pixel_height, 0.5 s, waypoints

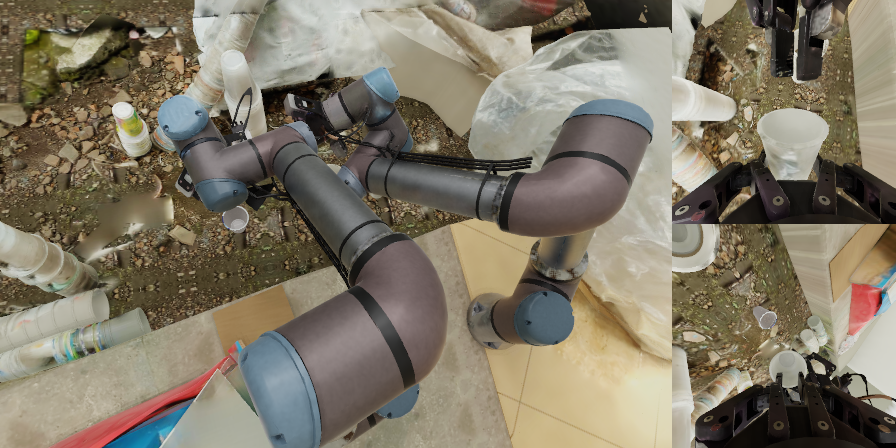R -30 790 394, -77 57 -29, -16 -61 -78, 26. L -120 864 360, 14 99 8, 36 2 -93, 63. Camera 1125, 16 95 28, 99 -16 0

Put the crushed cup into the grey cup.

R247167297498497501499 L231178261500500500461
